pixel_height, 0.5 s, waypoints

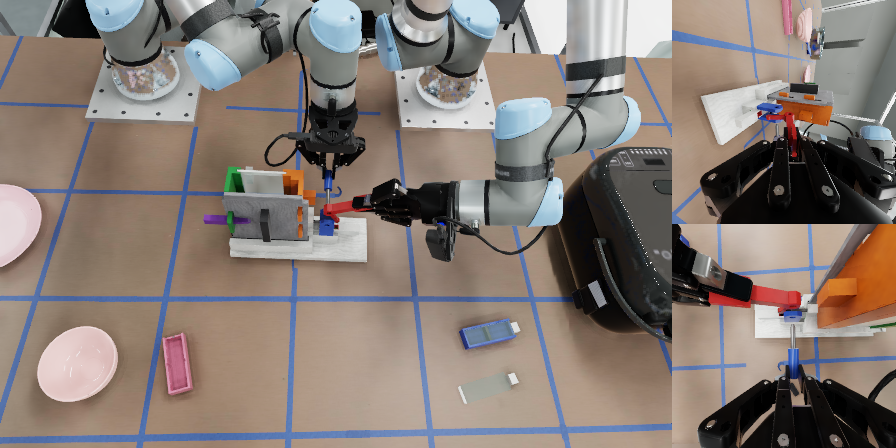R 32 720 504, 0 99 -17, -100 1 2, 16. L 89 675 403, -90 39 19, -40 -92 1, 13. Camera 823, 6 88 47, 100 -7 0

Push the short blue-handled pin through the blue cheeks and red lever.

R329172103500501501485 L359209138500500500487
